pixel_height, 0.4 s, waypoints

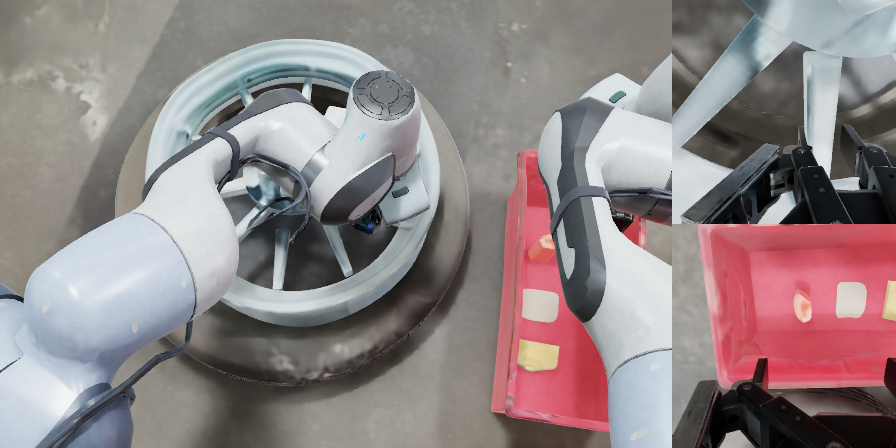R 359 890 348, 0 100 -1, -15 -1 -99, 88. L 65 989 367, 3 100 -2, 38 0 92, 29. Camera 1163, 0 94 33, 100 0 0

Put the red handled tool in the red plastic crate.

R591199273500500500500 L378201221499501501541
